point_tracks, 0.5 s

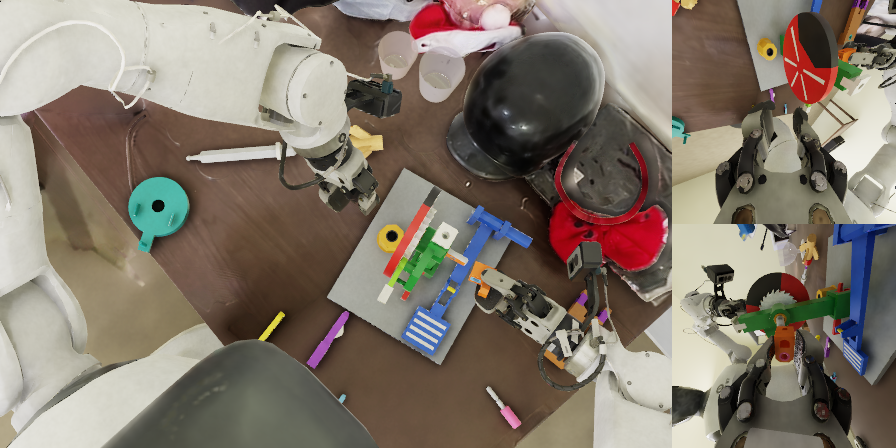R 209 77 1118, -78 -58 24, 1 37 93, 26. L 30 -31 1057, 32 50 81, 76 38 -53, 23. Camera 1264, 0 -17 -98
0: (559.0, 332.2, 1.088)
1: (489.0, 274.0, 1.096)
2: (483.8, 284.2, 1.139)
10: (328.8, 148.4, 0.960)
11: (371.7, 206.6, 1.045)
12: (346.2, 194.7, 1.069)

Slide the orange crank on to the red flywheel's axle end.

0: (547.6, 337.5, 1.096)
1: (485.0, 274.1, 1.106)
2: (481.2, 277.7, 1.125)
10: (328.9, 148.4, 0.960)
11: (371.9, 206.6, 1.045)
12: (346.2, 194.7, 1.069)
